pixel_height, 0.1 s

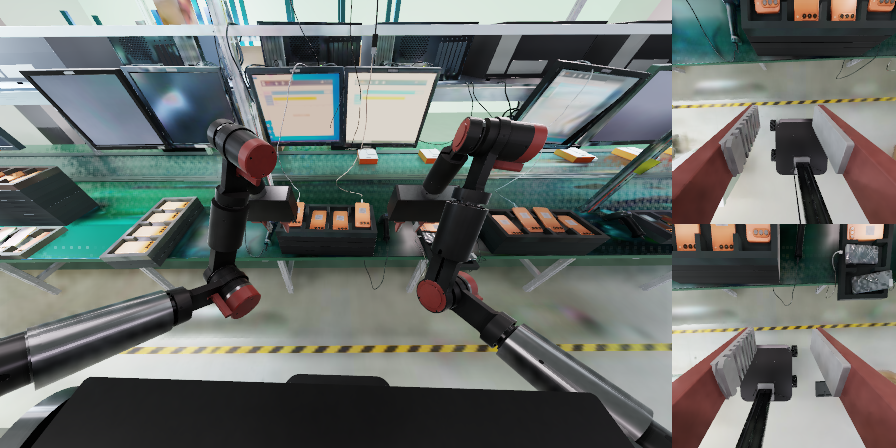R 201 375 391, 1 95 31, 100 0 -3, 44. L -171 381 398, 1 96 29, 100 0 -3, 43. Base. Head 0 41. Camera 789, 0 68 73, 100 1 0

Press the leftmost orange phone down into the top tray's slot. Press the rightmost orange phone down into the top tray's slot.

R407227413500500500500 L278228408500500500499 B510502500
